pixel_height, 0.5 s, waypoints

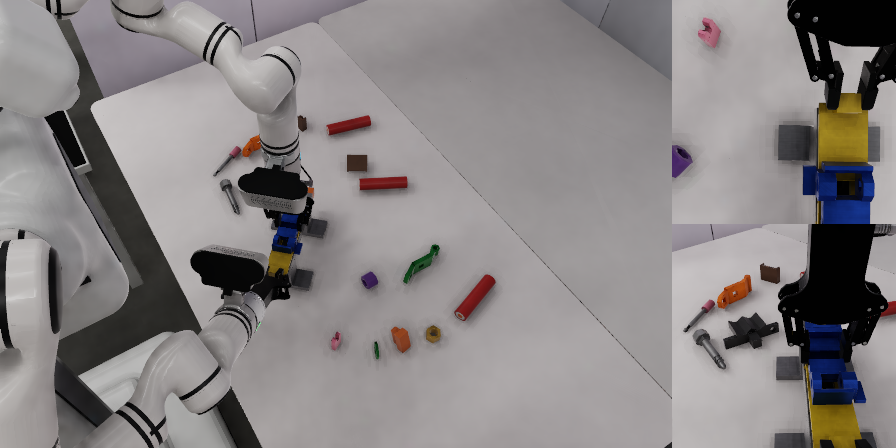R -108 845 493, 17 62 77, 98 0 -21, 18. L -86 845 597, 0 100 -1, -98 0 21, 34. Camera 935, 0 82 57, 100 0 0

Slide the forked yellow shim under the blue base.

R276262090499500500485 L289222090501501500487
